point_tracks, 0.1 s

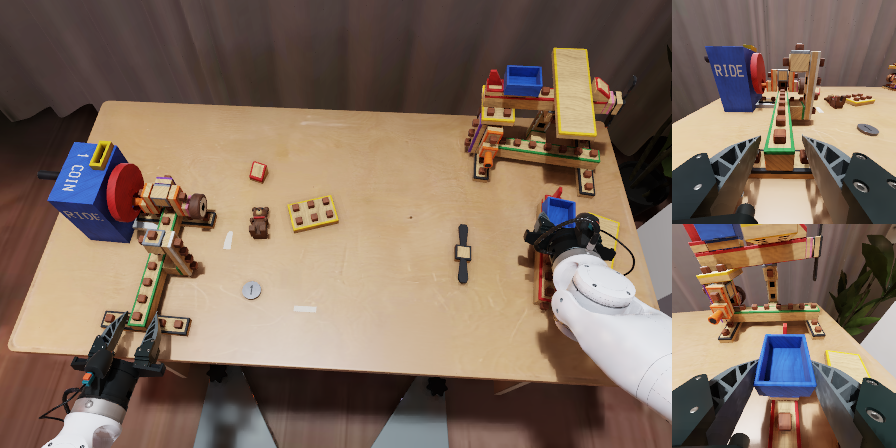R 426 -10 864, 22 -51 83, 97 22 -12, 51. L -350 170 802, 7 -73 68, 100 6 -4, 49. Camera 829, 0 -47 -88
0: (571.9, 253.7, 0.763)
1: (539.2, 214.6, 0.868)
2: (577.3, 222.8, 0.859)
10: (111.9, 384.7, 0.720)
11: (158.7, 320.7, 0.801)
12: (120.7, 318.0, 0.803)

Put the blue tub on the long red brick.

0: (570.6, 254.9, 0.768)
1: (549.0, 218.2, 0.870)
2: (565.2, 221.7, 0.866)
10: (112.0, 384.7, 0.720)
11: (159.0, 320.8, 0.801)
12: (120.5, 317.9, 0.803)
